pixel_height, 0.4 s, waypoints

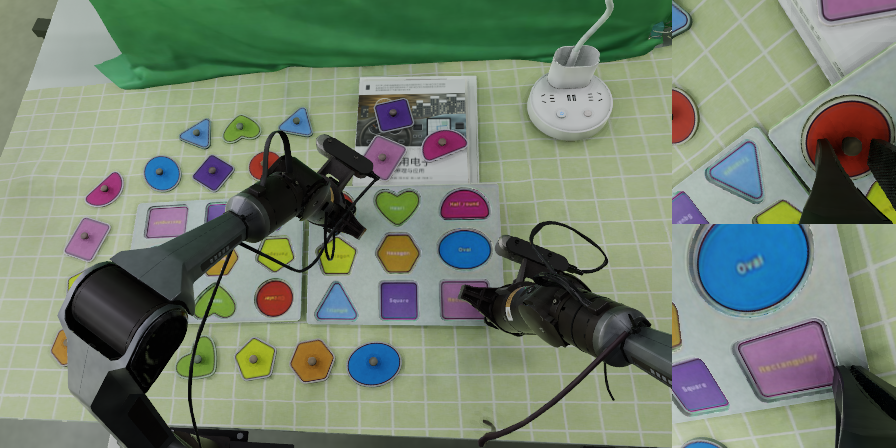R 138 815 217, -15 96 25, 91 23 -35, 5. L -101 783 380, 7 95 30, 78 13 -61, 31. Camera 837, -11 90 41, 99 12 0

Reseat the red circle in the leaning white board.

R498316015498500499499 L317211081496494499501
